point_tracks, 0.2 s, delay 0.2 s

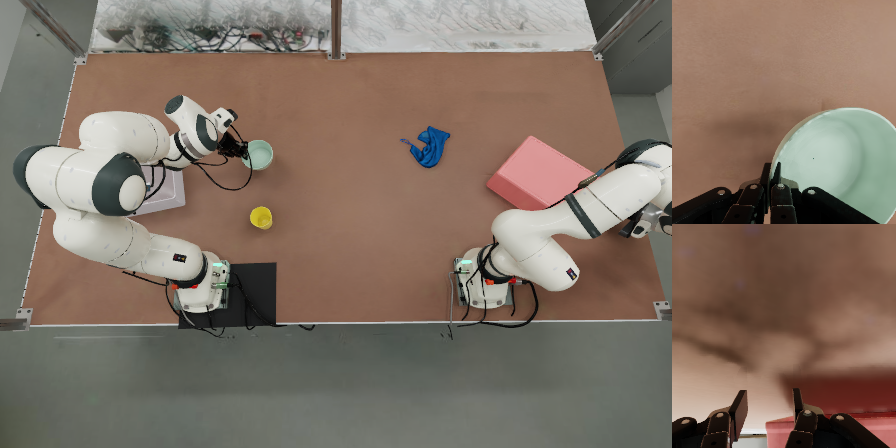R 1004 -111 1288, -51 -41 75, -77 61 -18, 42. L -352 -258 1252, 32 23 92, 95 -9 -31, 4. Camera 1238, 0 -27 -96
0: (625.3, 207.2, 1.198)
1: (594.4, 191.2, 1.294)
2: (584.6, 200.6, 1.282)
10: (224.7, 142.4, 1.142)
11: (247.3, 156.4, 1.249)
12: (241.8, 157.3, 1.256)

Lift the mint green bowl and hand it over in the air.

0: (631.6, 213.2, 1.194)
1: (601.8, 193.8, 1.292)
2: (586.9, 210.8, 1.273)
10: (239.1, 138.2, 1.113)
11: (263.3, 152.4, 1.214)
12: (258.9, 153.6, 1.222)
